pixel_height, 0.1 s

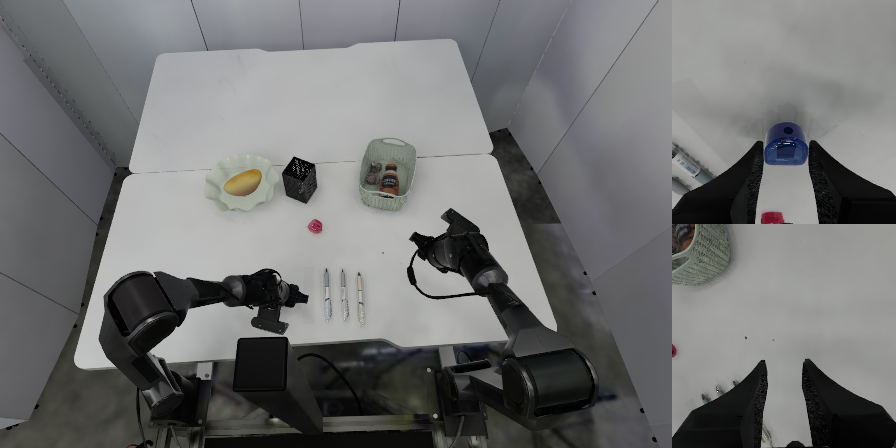R 212 813 404, -6 91 40, 82 28 -51, 26. L -144 933 353, 4 95 31, -97 -4 23, 35. Camera 963, -1 86 52, 100 1 0

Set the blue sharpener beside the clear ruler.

R430255149500500500501 L285296021500502500513
